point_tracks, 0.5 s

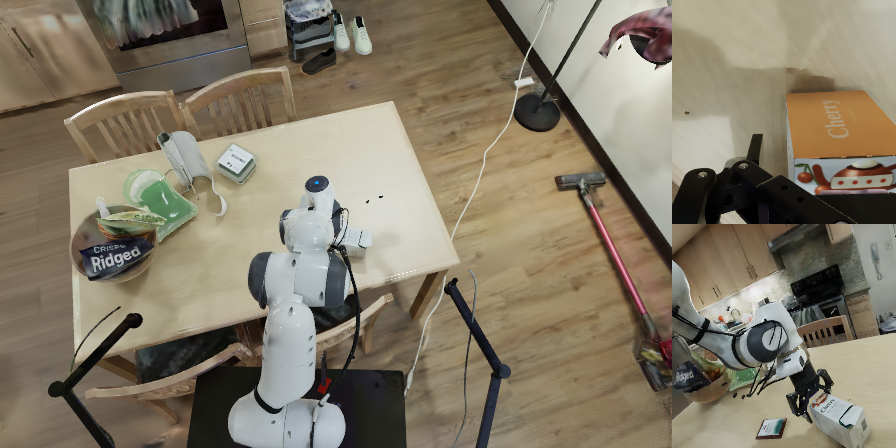R -6 53 1697, 14 49 86, 27 -86 44, 88. Camera 1589, 1 -46 -89
0: (329.0, 222.4, 1.593)
1: (329.9, 253.3, 1.673)
2: (338.3, 226.1, 1.720)

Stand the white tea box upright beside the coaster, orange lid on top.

0: (317.2, 219.1, 1.603)
1: (330.2, 251.3, 1.666)
2: (338.7, 224.1, 1.713)
